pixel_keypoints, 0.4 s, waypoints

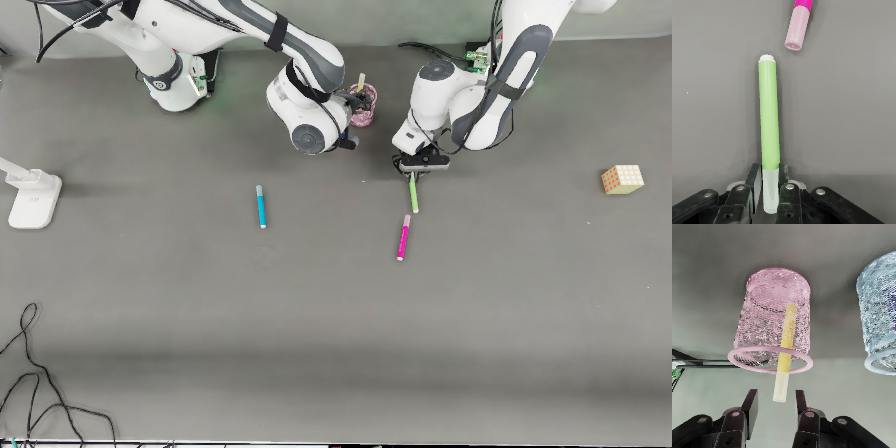R 51 -367 976, 30 -57 76, -95 -25 19, 32. L 222 -136 1023, 4 52 85, -100 4 3, 16. Camera 942, -4 -34 -94

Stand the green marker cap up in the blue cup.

R462337423486345457463344458 L581372451571415461578414462
